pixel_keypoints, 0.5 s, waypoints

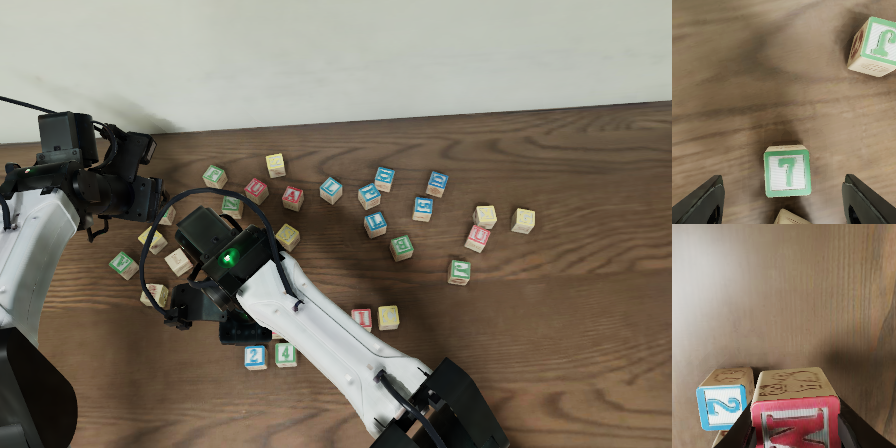R -138 144 692, -22 46 86, -7 -89 45, 30. L -311 -45 779, 12 -3 99, 98 17 -11, 57. Camera 749, -1 -45 -89

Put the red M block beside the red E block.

R414604502409662506408627496 L273459513339470510293457511
